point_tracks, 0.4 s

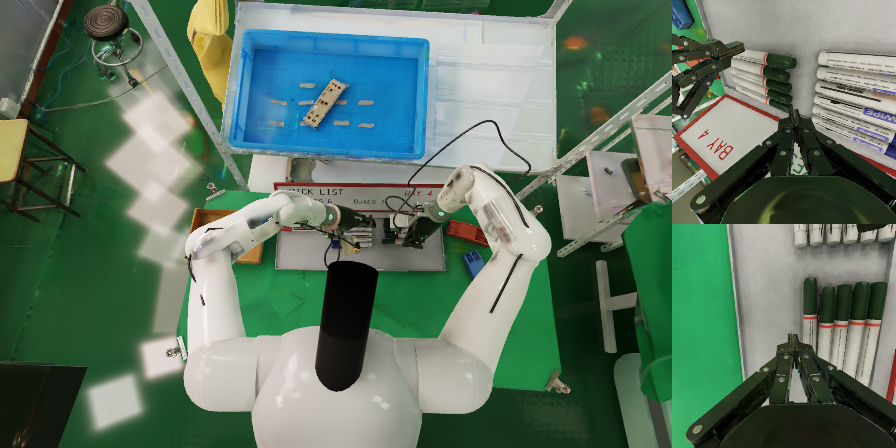R 235 68 1245, -22 43 88, 0 -90 44, 0. L 123 2 1245, 59 10 80, -80 17 57, 0. Camera 1247, 1 -33 -94
0: (421.0, 229.3, 1.140)
1: (406.3, 247.1, 1.241)
2: (405.8, 241.6, 1.249)
10: (353.0, 220.6, 1.149)
11: (370.2, 225.0, 1.251)
12: (375.3, 224.0, 1.239)

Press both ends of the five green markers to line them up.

0: (423.1, 229.5, 1.139)
1: (408.5, 246.9, 1.240)
2: (407.6, 241.4, 1.249)
10: (354.4, 224.2, 1.155)
11: (371.9, 228.9, 1.255)
12: (377.0, 228.0, 1.244)
